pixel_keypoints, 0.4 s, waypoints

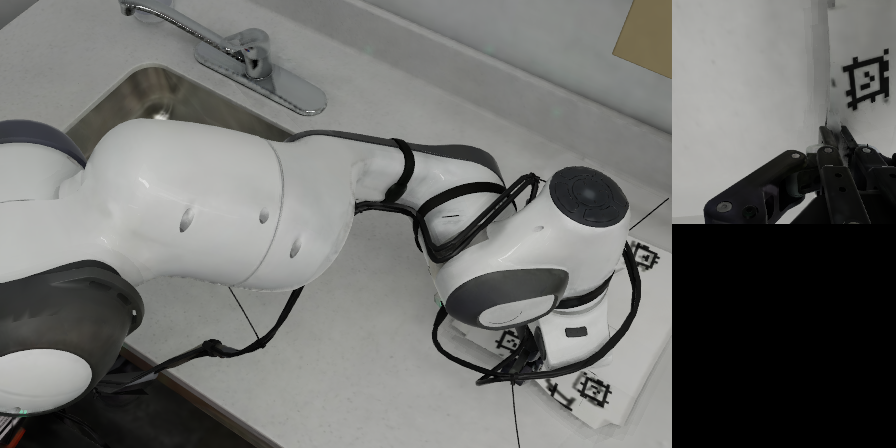R 236 172 935, 6 57 82, 64 -65 41, 9. Camera 926, 0 -55 -83

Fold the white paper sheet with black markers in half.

R675702414659774428668754424
